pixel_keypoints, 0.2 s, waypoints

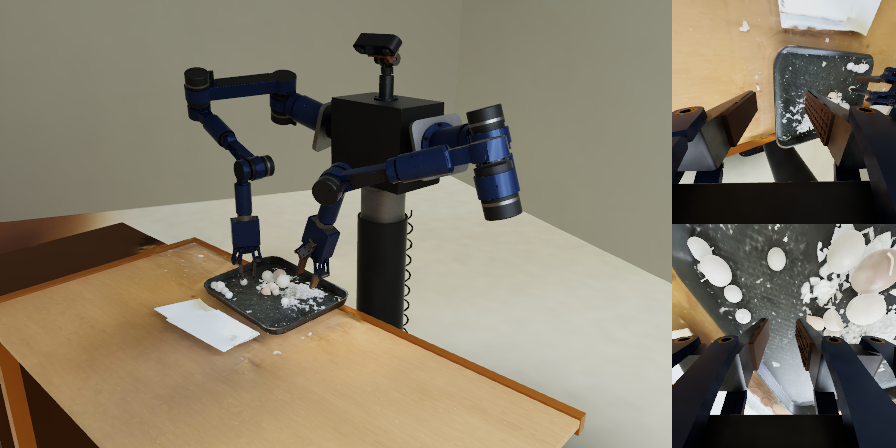R -268 153 1804, 0 94 35, 97 -9 24, 29. L -76 139 1551, -26 76 59, -62 -60 51, 49. Base. Camera 846, 0 -94 -34

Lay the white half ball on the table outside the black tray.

R417519502412573504425572499 L483528500463566501480593499 B500500500
